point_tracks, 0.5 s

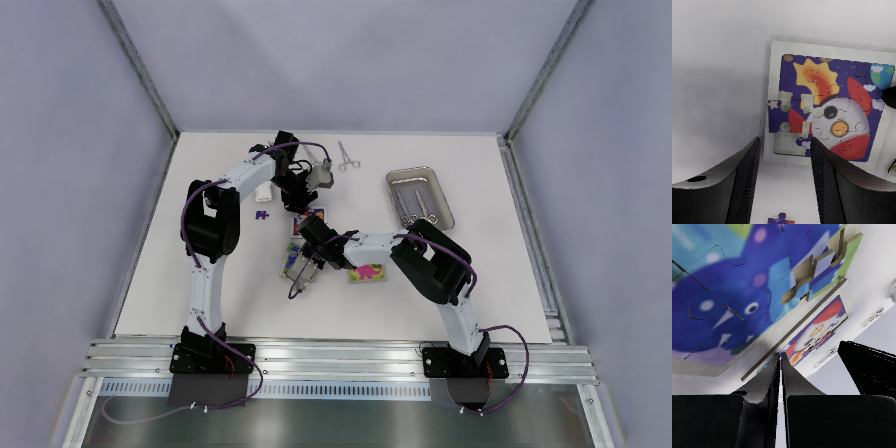R -60 35 1063, -40 -2 92, -73 -60 -33, 0. L -101 -57 1089, 49 38 79, 14 85 -50, 38. Camera 942, 0 -52 -86
0: (331.5, 238.3, 0.953)
1: (318.0, 238.0, 1.067)
2: (312.9, 234.0, 1.060)
10: (277.4, 186.3, 0.995)
11: (303.1, 213.1, 1.074)
12: (301.2, 196.8, 1.104)

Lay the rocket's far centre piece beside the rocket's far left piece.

0: (331.7, 238.7, 0.954)
1: (318.2, 239.5, 1.067)
2: (313.0, 235.4, 1.061)
10: (279.3, 187.2, 1.002)
11: (304.9, 213.8, 1.080)
12: (303.1, 198.0, 1.110)
